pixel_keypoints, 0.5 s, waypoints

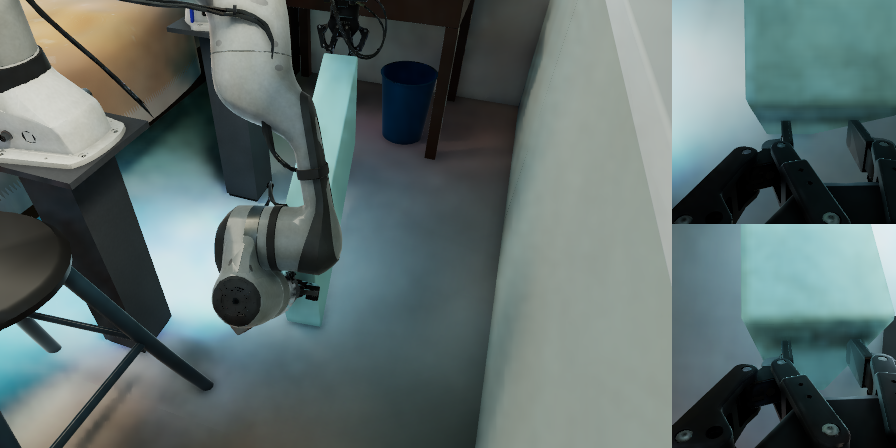R 11 -433 1291, -9 95 30, -98 -14 15, 44. L -87 125 981, 14 6 99, 98 14 -15, 44. Camera 1011, 1 -74 -67

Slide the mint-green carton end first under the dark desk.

R508201519516273516490269517 L446582512476584510443576510
